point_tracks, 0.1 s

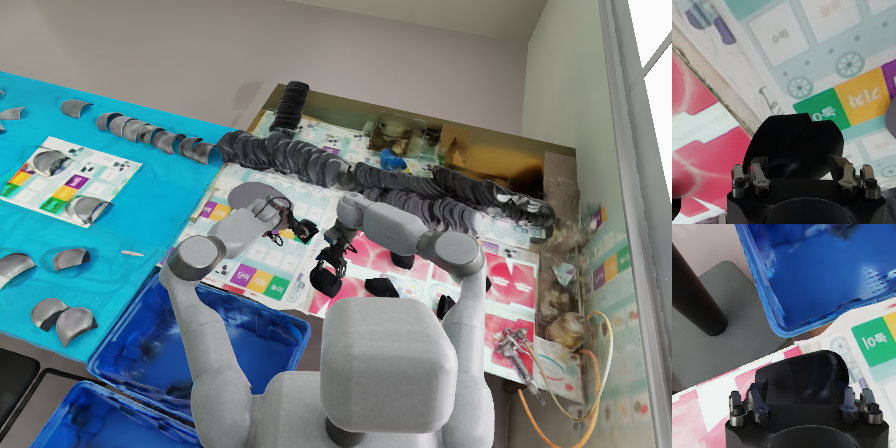R -34 186 1293, -26 76 60, -76 -54 35, 66. L -120 19 1448, 36 21 91, -67 -62 40, 66. Camera 1332, 1 -56 -83
0: (335.1, 253.7, 1.221)
1: (335.6, 286.5, 1.278)
2: (316.4, 271.3, 1.309)
10: (289.5, 222.4, 1.338)
11: (297.3, 222.0, 1.465)
12: (311.6, 236.3, 1.430)

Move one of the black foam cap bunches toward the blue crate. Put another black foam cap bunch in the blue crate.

0: (339.9, 257.5, 1.250)
1: (331.0, 286.7, 1.306)
2: (322.4, 277.4, 1.325)
10: (285.8, 230.3, 1.313)
11: (297.1, 232.6, 1.432)
12: (305.2, 240.2, 1.414)
